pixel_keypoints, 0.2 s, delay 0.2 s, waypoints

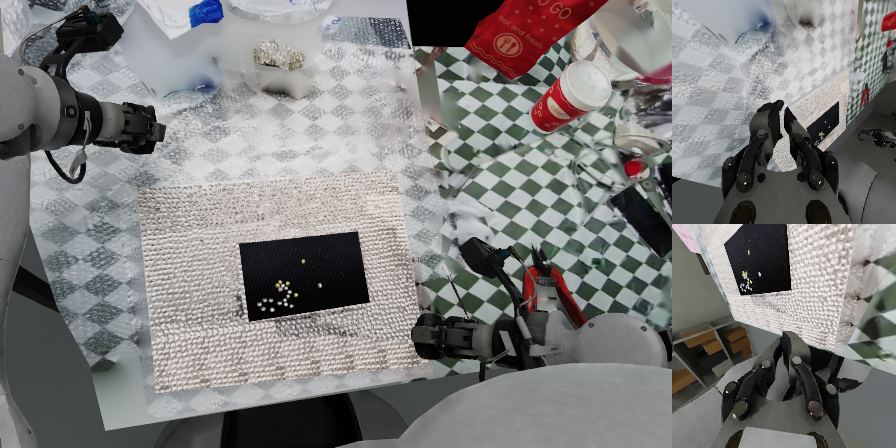R 108 147 681, -80 4 60, 59 22 78, 0. L -232 -119 658, 36 -5 93, 93 4 -36, 0. Camera 739, 26 -28 -93

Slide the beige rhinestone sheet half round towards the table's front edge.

R656712502563705494570706494 L253345529336369521325371522
